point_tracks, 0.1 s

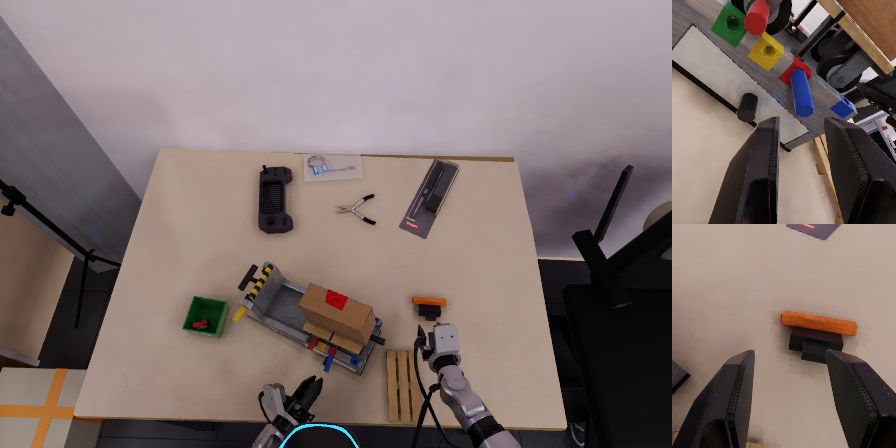R 220 245 1004, -13 -53 84, 99 -11 8, 42. L -46 357 967, 57 -64 51, 58 -11 -80, 26. Camera 1099, -1 -48 -88
0: (447.3, 369.4, 0.903)
1: (416.8, 329.5, 1.001)
2: (442.2, 326.1, 1.007)
10: (282.0, 428.1, 0.906)
11: (321.3, 383.0, 0.949)
12: (310.3, 379.4, 0.985)

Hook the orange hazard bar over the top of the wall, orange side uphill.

0: (445.8, 369.3, 0.920)
1: (419.6, 330.0, 1.022)
2: (445.0, 328.8, 1.024)
10: (282.1, 428.0, 0.906)
11: (321.4, 383.0, 0.949)
12: (310.3, 379.3, 0.986)
